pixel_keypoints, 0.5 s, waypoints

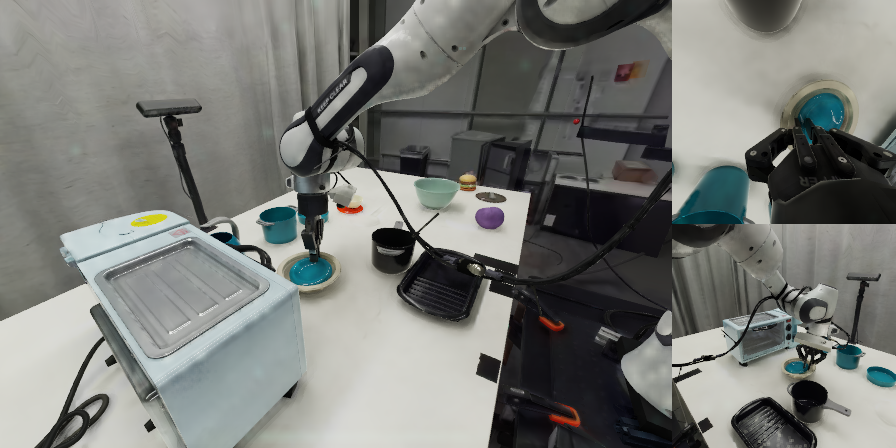R -54 82 715, 2 96 28, -18 28 -94, 17. Camera 443, -3 -89 -45

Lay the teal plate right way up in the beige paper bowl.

R476482504479546495476551517
